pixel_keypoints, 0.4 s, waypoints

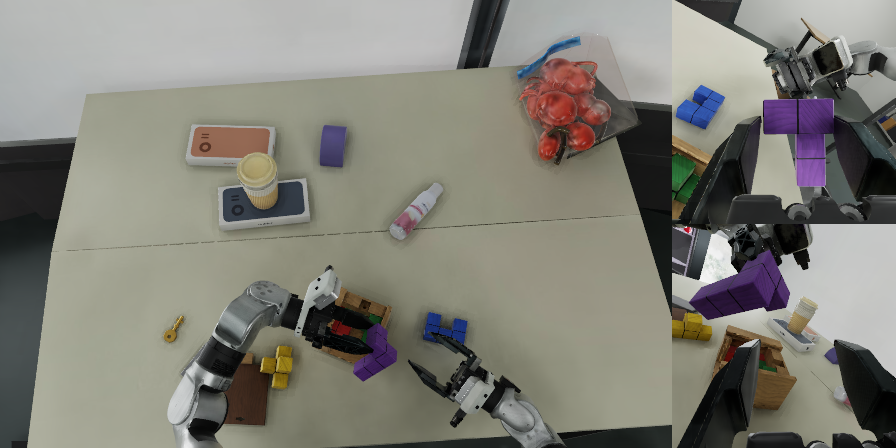R 138 199 911, -83 -54 10, 53 -84 -10, 49. L 49 172 893, 96 30 1, -15 52 -84, 47. Camera 1058, -2 -43 -90

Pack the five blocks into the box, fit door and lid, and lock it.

R660762478582714507611659519 L464612497528682534533641512
